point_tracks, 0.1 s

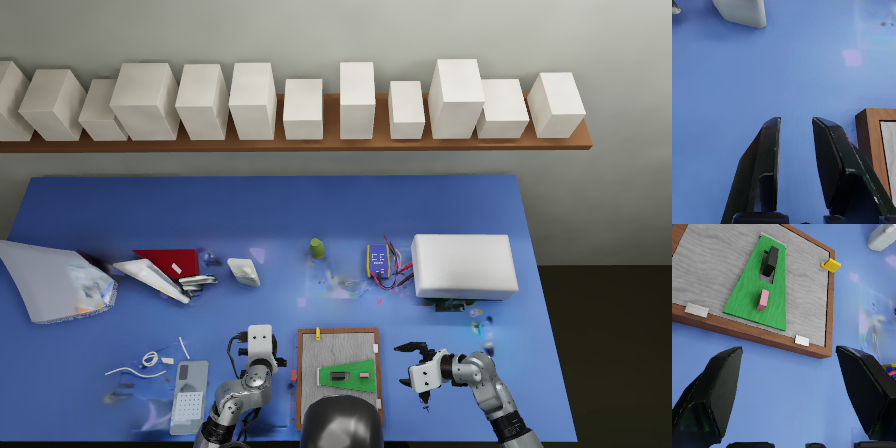R 144 307 949, -76 16 63, -15 -99 7, 63. L -160 266 1011, -2 -35 94, 100 -1 2, 20. Camera 1095, -1 -46 -89
0: (452.5, 367.2, 0.873)
1: (404.7, 383.6, 0.946)
2: (398.6, 345.4, 0.952)
10: (259.9, 372.6, 0.899)
11: (275.8, 337.9, 1.012)
12: (258.6, 338.2, 1.011)

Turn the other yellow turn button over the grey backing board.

0: (443.4, 366.6, 0.860)
1: (401.9, 380.6, 0.947)
2: (387.7, 351.2, 0.934)
10: (227.5, 372.1, 0.895)
11: (248.8, 336.7, 1.007)
12: (231.6, 336.6, 1.007)
